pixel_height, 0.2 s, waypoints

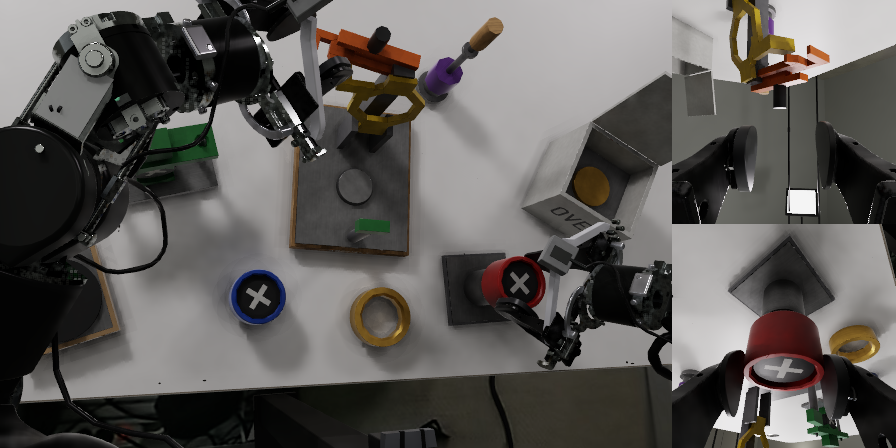R 371 606 54, -37 90 25, -57 -1 -82, 62. L 101 448 234, 74 47 48, -55 0 84, 45. Camera 707, 24 95 18, 97 -25 0

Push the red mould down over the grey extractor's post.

R518284098500501500483 L321047259500500500501
